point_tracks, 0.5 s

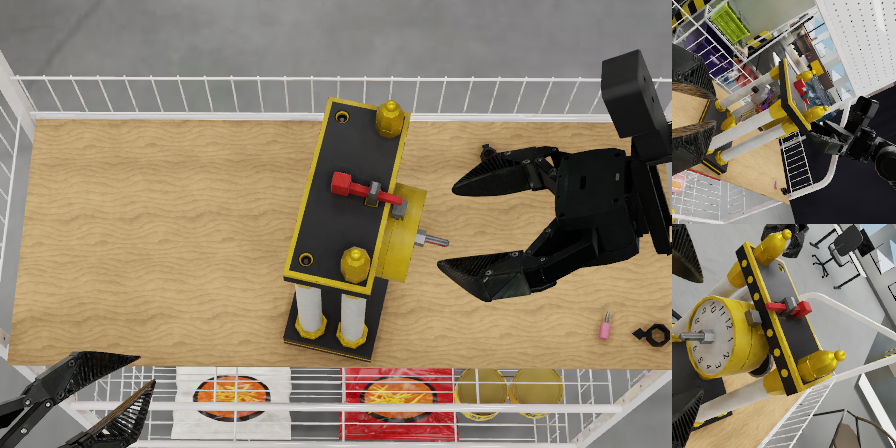R 83 6 906, -90 15 41, 21 -68 70, 90. L -162 122 850, 76 -51 40, 50 86 14, 20. Camera 1025, 0 -35 -94
0: (573.3, 208.9, 0.857)
1: (423.6, 277.2, 0.867)
2: (442.3, 188.4, 0.945)
10: (-1.0, 467.8, 0.802)
11: (146.1, 398.8, 0.853)
12: (119.6, 356.3, 0.847)

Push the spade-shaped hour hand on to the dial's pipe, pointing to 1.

0: (574.0, 210.6, 0.845)
1: (424.0, 258.0, 0.873)
2: (442.7, 198.3, 0.925)
10: (-1.3, 468.0, 0.802)
11: (146.0, 399.2, 0.853)
12: (119.3, 356.4, 0.847)
